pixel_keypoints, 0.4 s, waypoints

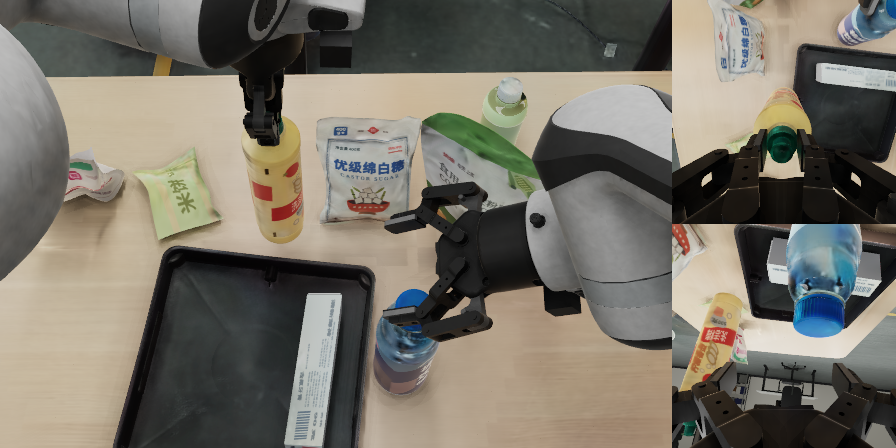R 56 45 729, -80 20 57, -4 92 -38, 85. L -66 -105 733, -1 47 88, -1 88 -47, 26. Camera 905, 0 -48 -88

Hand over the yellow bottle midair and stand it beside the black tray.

R678496510568440503549572496 L469261441474402458473375441
